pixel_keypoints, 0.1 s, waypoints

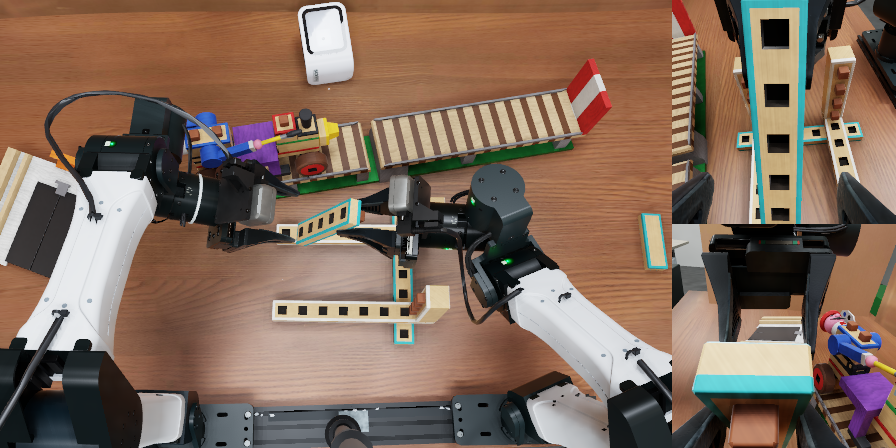R 14 -5 702, -99 -6 9, 8 -96 26, 31. L -63 -11 709, 89 16 43, -7 97 -23, 57. Camera 910, 1 -31 -95

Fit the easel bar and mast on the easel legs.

R607504499510505506511482494 L375469514464540514469448514
